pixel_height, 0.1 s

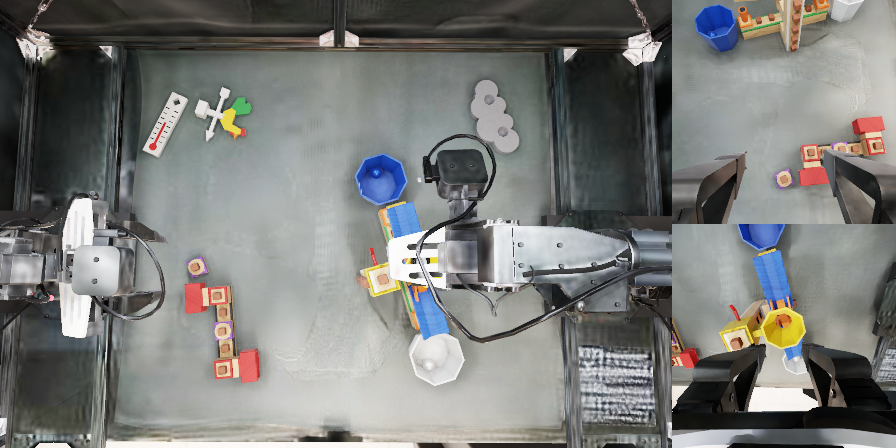R 134 581 4, 0 100 0, 100 0 2, 34. L -227 593 3, 57 82 0, 0 0 -100, 58. Camera 864, 1 100 10, 100 -1 0

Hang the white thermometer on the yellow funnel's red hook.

R438265283500500500501 L158266271500500500501
